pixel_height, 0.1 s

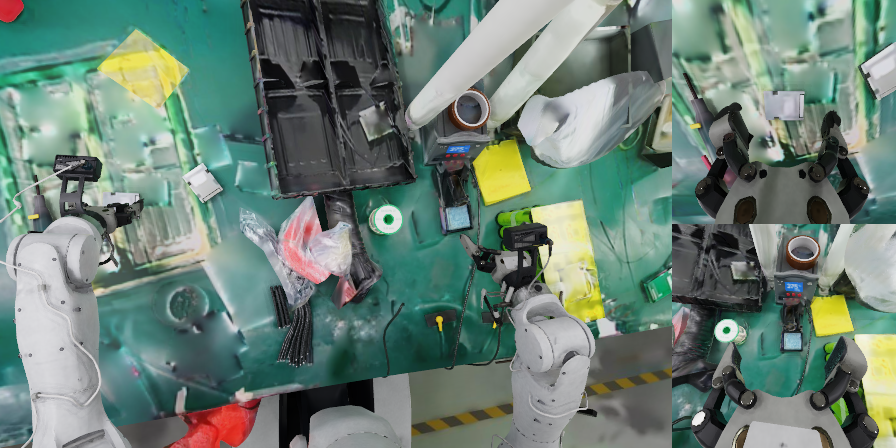R 442 764 10, -12 60 79, 99 -2 16, 120. L -316 901 63, 0 91 42, 100 1 -1, 101. Camera 965, 16 99 2, 99 -16 0

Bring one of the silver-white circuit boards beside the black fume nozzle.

L113204062499500500500
